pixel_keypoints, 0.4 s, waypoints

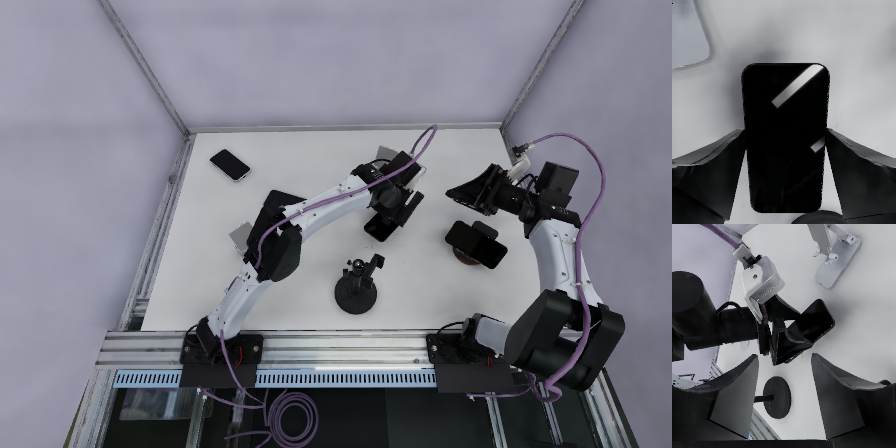R 289 -72 760, -65 -44 62, 62 16 77, 52. L 158 -30 900, 39 10 91, 74 55 -38, 71. Camera 847, -2 -50 -87

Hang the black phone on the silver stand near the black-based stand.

R669487500614449496625460503 L544459455564467470547460453
